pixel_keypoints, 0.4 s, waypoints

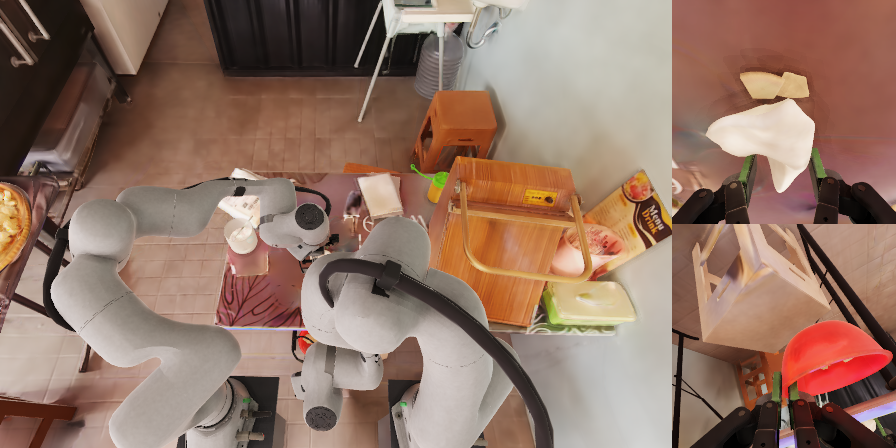R -19 372 1144, 4 -13 99, -88 -47 -3, 5. L -59 70 1242, 2 26 97, -100 6 0, 49. Camera 1124, 1 -52 -85

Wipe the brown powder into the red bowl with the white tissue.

R490713500496685500491681500 L478545473475555475484555475
